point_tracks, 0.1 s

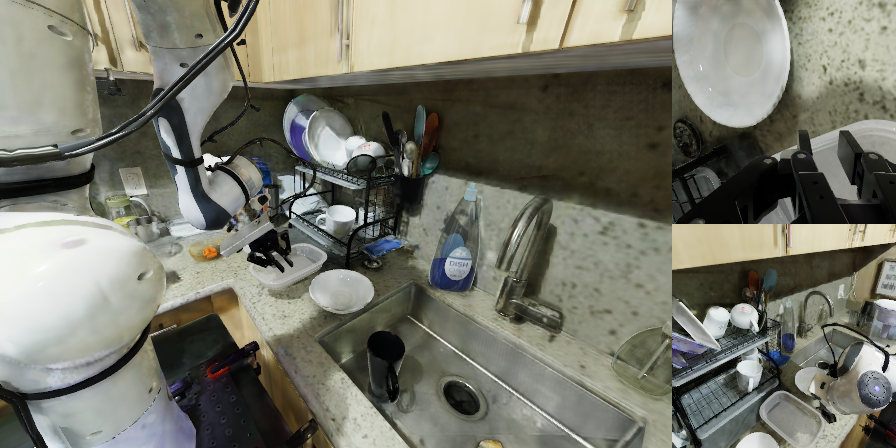R -143 117 739, 51 74 44, -84 53 7, 26. Camera 507, 2 -91 -41
0: (258.3, 234.6, 0.686)
1: (292.1, 261.0, 0.737)
2: (278.6, 269.5, 0.741)

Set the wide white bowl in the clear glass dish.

0: (263.6, 238.2, 0.662)
1: (299.1, 265.0, 0.710)
2: (285.5, 273.8, 0.715)
